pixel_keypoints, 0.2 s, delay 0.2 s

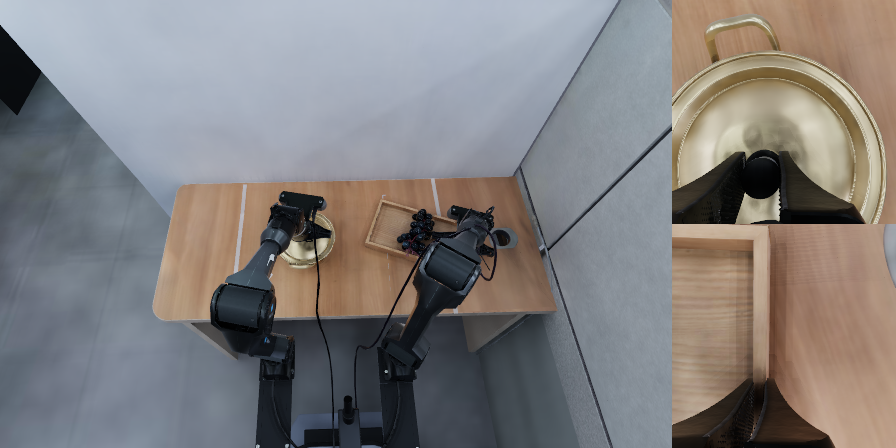R 343 76 1109, 9 33 94, 94 28 -18, 7. L -87 25 1070, 9 16 98, 98 15 -12, 23. Camera 1037, -2 -49 -87

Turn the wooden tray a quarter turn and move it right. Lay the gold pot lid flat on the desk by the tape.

R634519477621537479628541479 L457496479470508483463507480
